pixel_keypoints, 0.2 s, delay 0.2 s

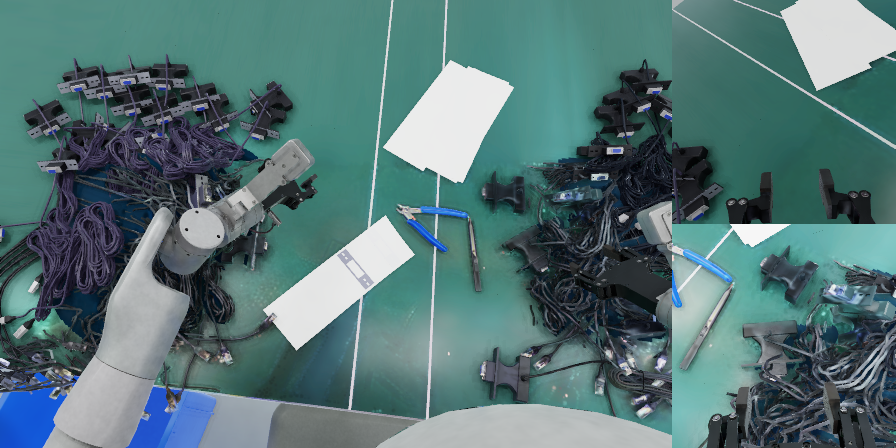R 397 59 760, -26 -32 91, 89 -44 10, 54. L -60 -88 839, 51 -45 74, 66 75 0, 36. Camera 879, 0 -40 -92

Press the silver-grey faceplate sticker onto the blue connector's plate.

R812635499725617501758574504 L430469495480472507471430506
